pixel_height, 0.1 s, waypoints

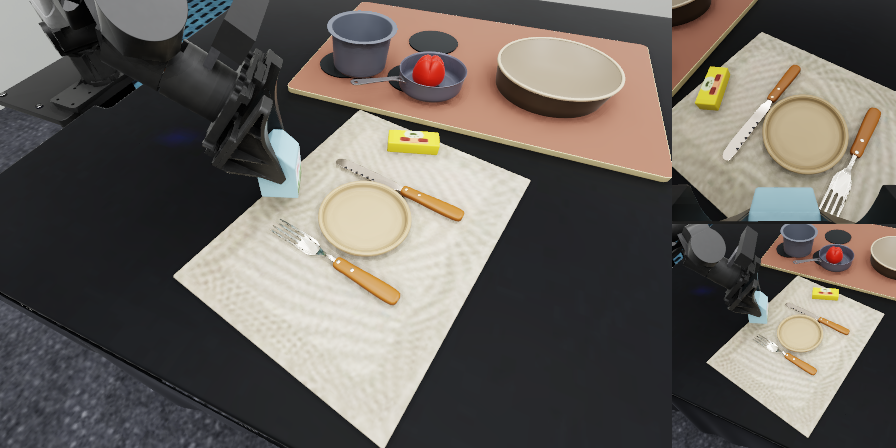R -79 293 307, 77 64 -2, -4 1 -100, 43. Camera 374, -2 81 58, 100 2 0

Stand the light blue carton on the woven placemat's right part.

R273148102499499497457
